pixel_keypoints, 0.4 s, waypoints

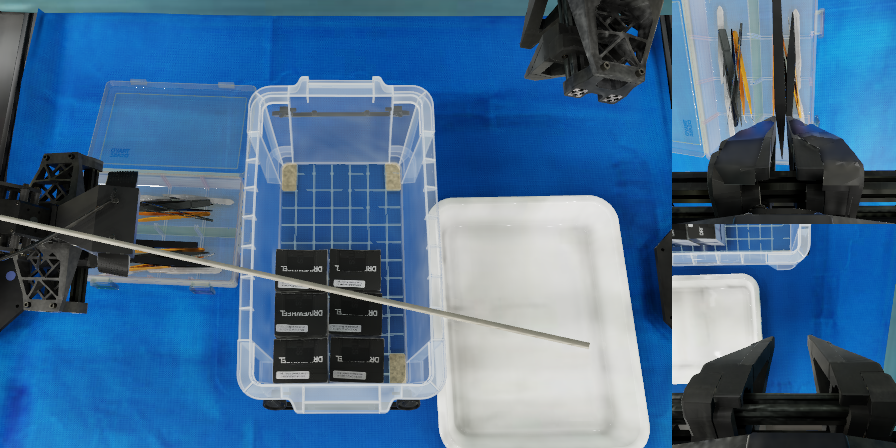R 174 -148 567, -29 28 92, 1 -96 29, 27. L -237 21 699, 31 18 93, -5 98 -18, 7. Camera 766, -1 -30 -95

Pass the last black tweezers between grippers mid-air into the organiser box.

L214501553291544545293518543
